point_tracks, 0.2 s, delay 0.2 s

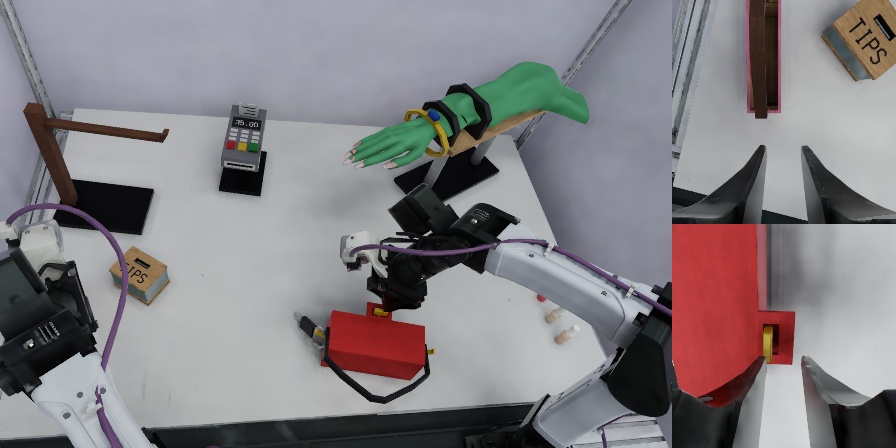R 87 128 849, -57 46 68, 6 -80 59, 27. L -384 126 704, -38 -17 91, 91 -25 34, 27. Camera 859, 18 -57 -80
0: (435.8, 270.6, 0.768)
1: (386.5, 310.3, 0.835)
2: (386.5, 286.1, 0.863)
10: (56.8, 345.2, 0.595)
11: (85.4, 307.1, 0.712)
12: (49.7, 317.2, 0.696)

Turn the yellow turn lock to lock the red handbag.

0: (435.8, 270.6, 0.768)
1: (386.5, 310.2, 0.835)
2: (386.5, 286.2, 0.863)
10: (45.2, 343.7, 0.603)
11: (72.2, 300.8, 0.717)
12: (36.0, 309.8, 0.700)
